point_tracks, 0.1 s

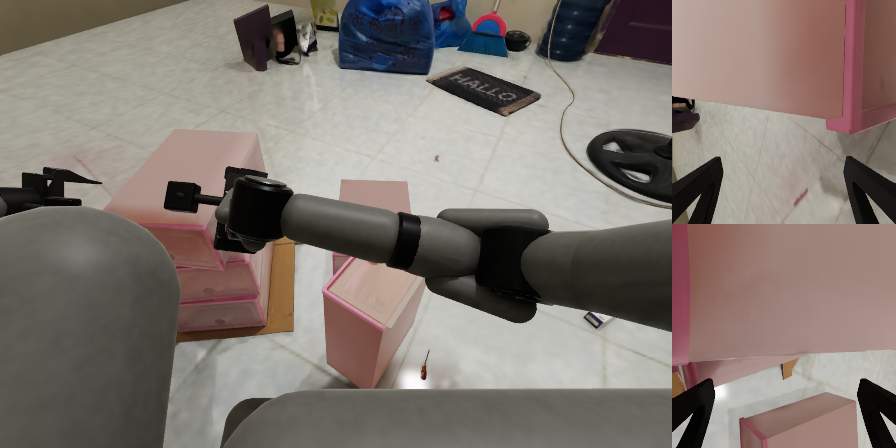R -178 -16 596, -39 10 91, 10 -98 15, 89. L -446 -36 611, 43 -7 90, -9 99 12, 77. Base. Camera 752, -1 -69 -72
0: (246.8, 204.5, 0.486)
1: (232.5, 245.1, 0.588)
2: (241.4, 185.5, 0.604)
10: (7.6, 205.9, 0.503)
11: (93.5, 230.7, 0.616)
12: (93.7, 178.3, 0.605)
base: (0.000, 0.000, 0.000)

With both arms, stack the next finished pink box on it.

0: (252.7, 219.0, 0.511)
1: (239.0, 257.8, 0.611)
2: (248.3, 200.4, 0.631)
10: (26.7, 224.7, 0.527)
11: (105.9, 246.7, 0.640)
12: (107.2, 196.6, 0.631)
